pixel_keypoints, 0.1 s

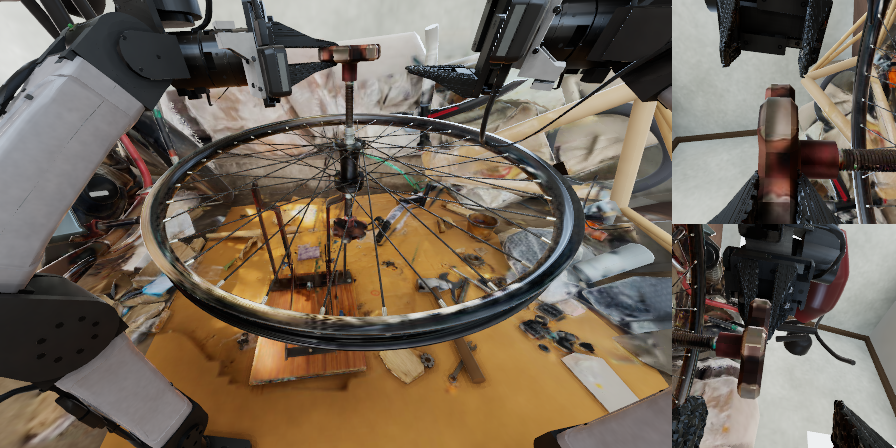R 101 -215 249, -98 -12 15, -3 -70 -71, 62. L -10 -218 281, 99 -12 9, 4 77 63, 16. Camera 556, -4 -85 -52

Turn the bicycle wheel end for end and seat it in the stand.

R692237554575300542588179589 L391237464491236438488205467
